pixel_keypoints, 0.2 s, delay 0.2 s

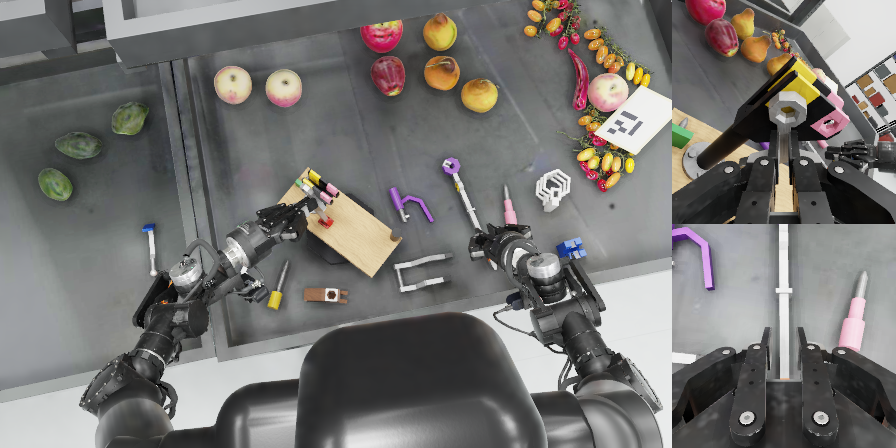R 313 16 1291, -16 -28 95, 94 -34 6, 23. L -51 -37 1159, 75 -53 40, 59 26 -76, 10. Camera 1314, 0 -23 -97

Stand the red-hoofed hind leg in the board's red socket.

R670535512637513511654504511 L423522501479474496466467506
